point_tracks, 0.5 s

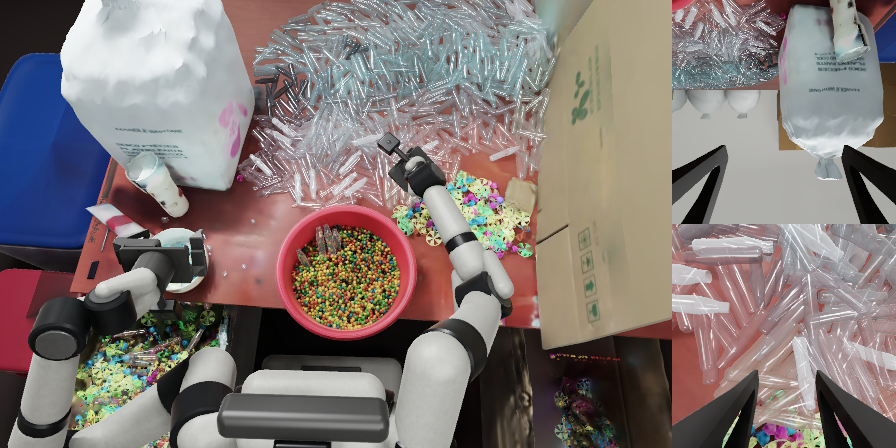R 171 -143 1229, -21 -9 97, 68 -73 8, 45. L -278 20 792, 0 -51 86, -100 0 -1, 89. Camera 1182, -1 -38 -92
0: (417.5, 168.8, 1.112)
1: (392.1, 179.0, 1.226)
2: (408.6, 161.3, 1.231)
10: (149.4, 278.8, 0.688)
11: (141.3, 235.7, 0.791)
12: (205.5, 235.9, 0.792)

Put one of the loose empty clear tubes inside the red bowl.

0: (417.4, 163.7, 1.116)
1: (391.9, 174.0, 1.230)
2: (408.1, 156.5, 1.235)
10: (149.4, 278.8, 0.688)
11: (141.3, 235.7, 0.791)
12: (205.4, 235.8, 0.792)
